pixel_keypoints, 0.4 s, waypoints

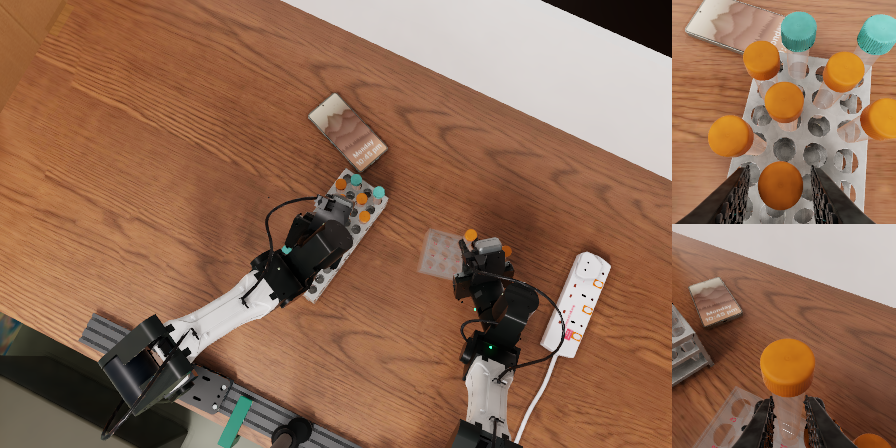R 240 35 1347, -21 -82 54, 97 -22 4, 15. L -11 -7 1364, 28 -47 84, 90 43 -6, 32. Camera 1470, 0 -18 -98

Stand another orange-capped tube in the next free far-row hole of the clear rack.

R653615500617534500647524500 L474543500504501500484487500
